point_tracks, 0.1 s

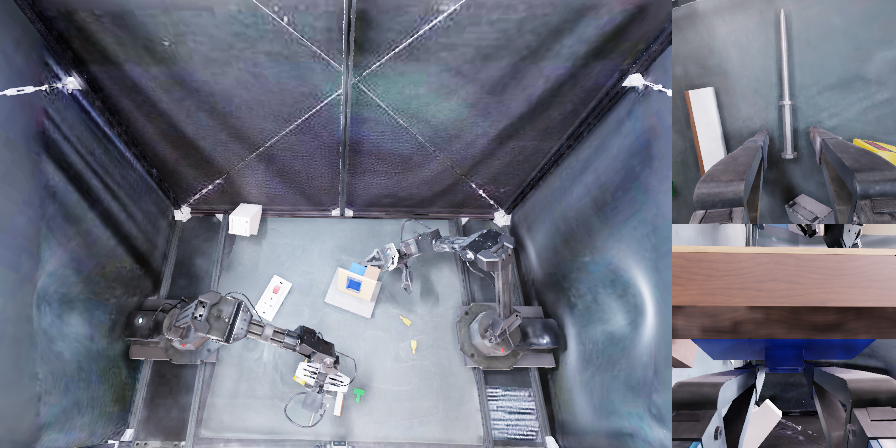R 77 134 1179, -92 34 -21, 3 -44 -90, 30. L -49 507 1130, -14 77 62, -95 -28 13, 33. Camera 1251, 1 -44 -90
0: (394.4, 253.1, 1.204)
1: (359.8, 269.6, 1.201)
2: (361.2, 264.2, 1.157)
10: (324.6, 371.7, 1.056)
11: (311.3, 390.0, 1.133)
12: (327.9, 395.9, 1.127)

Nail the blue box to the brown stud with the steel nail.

0: (394.4, 253.1, 1.204)
1: (360.2, 268.0, 1.188)
2: (360.8, 265.8, 1.170)
10: (324.5, 371.7, 1.056)
11: (311.7, 390.2, 1.133)
12: (327.3, 395.7, 1.127)
